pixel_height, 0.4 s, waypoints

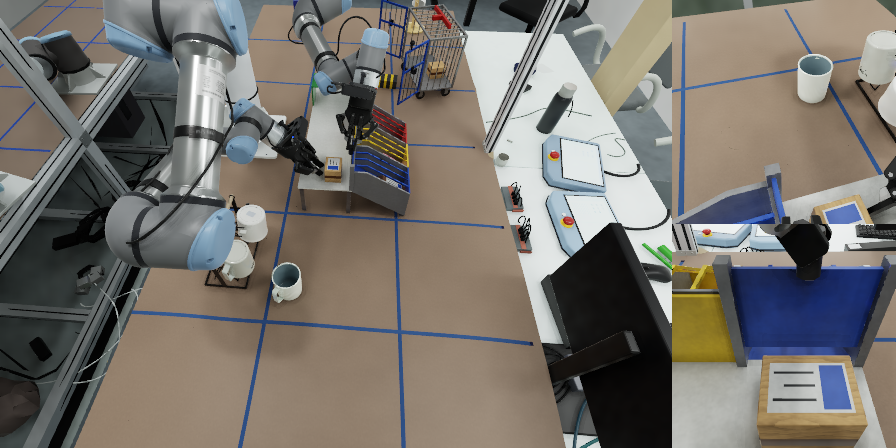R -57 839 810, 71 71 -6, -8 0 -100, 35. L 45 736 803, -22 77 -60, -94 0 33, 18. Camera 1007, 0 82 57, 100 0 0

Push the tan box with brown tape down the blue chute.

R334170165500500490481 L352135313500500500483
